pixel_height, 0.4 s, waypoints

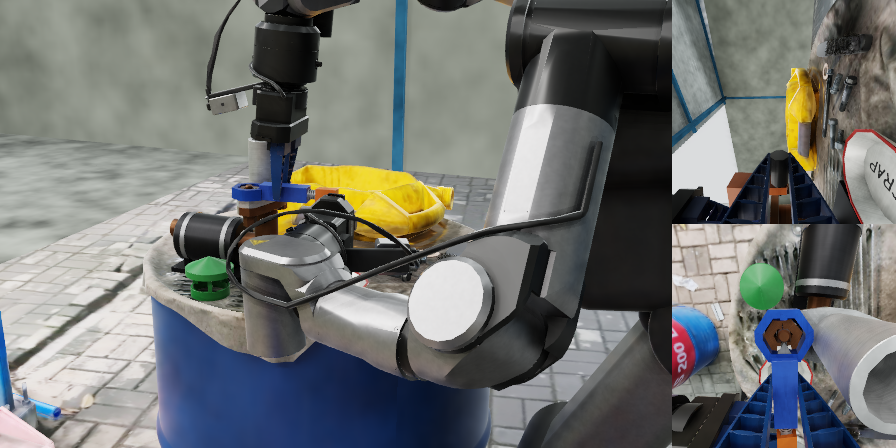R -77 277 1070, -9 100 1, 24 2 97, 22. L 18 319 1038, 34 0 94, 0 100 0, 15. Camera 430, 0 29 96, 100 0 0

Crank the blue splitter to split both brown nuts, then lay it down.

R281189153500500500478 L348223110500499500485
